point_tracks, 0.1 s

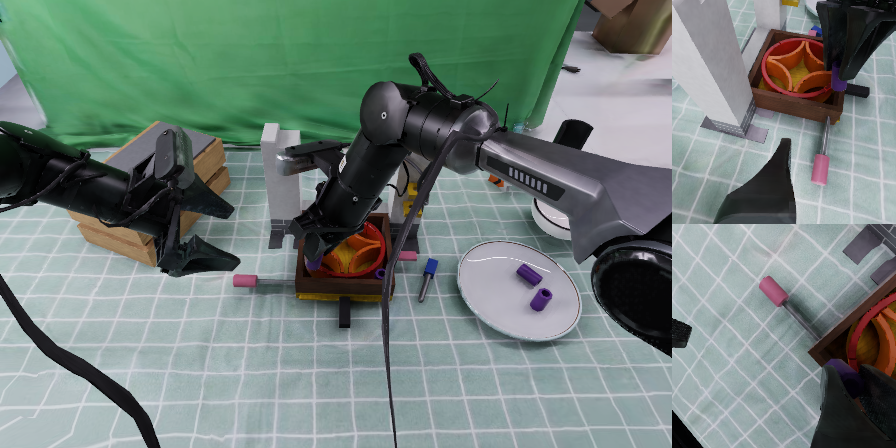R -24 31 541, -40 64 66, 69 -27 68, 19. L -140 13 509, 73 32 60, 24 71 -66, 83. Camera 517, 3 -68 -73
0: (356.3, 183.8, 0.463)
1: (307.2, 251.4, 0.528)
2: (327.9, 242.7, 0.554)
10: (125.7, 200.7, 0.437)
11: (227.4, 266.1, 0.475)
12: (222.9, 206.3, 0.543)

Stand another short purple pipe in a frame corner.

0: (352.9, 188.4, 0.470)
1: (309.0, 251.4, 0.542)
2: (319.5, 246.7, 0.556)
10: (125.7, 200.8, 0.437)
11: (227.3, 266.0, 0.475)
12: (222.9, 206.6, 0.543)
